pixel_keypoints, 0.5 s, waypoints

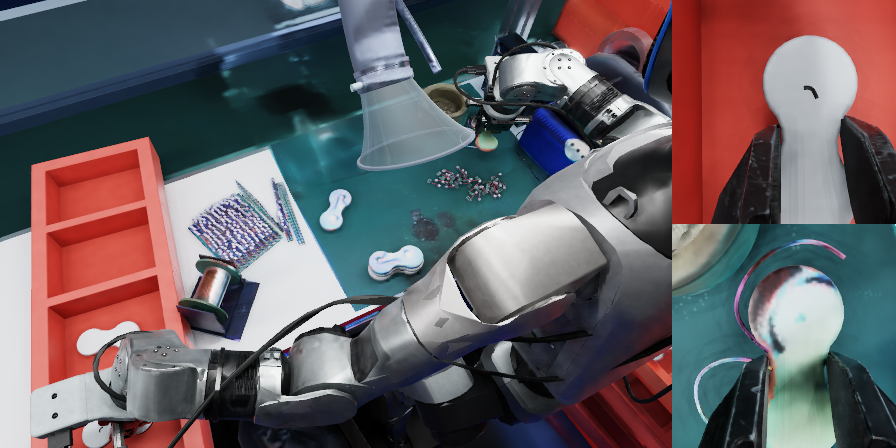R 265 -167 819, 3 22 98, 100 3 -4, 22. L -261 238 552, -48 61 63, -33 -79 51, 21. Camera 642, 0 -54 -84

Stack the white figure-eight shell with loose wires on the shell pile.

R671311500643359500654360501 L321739445288765448285792466
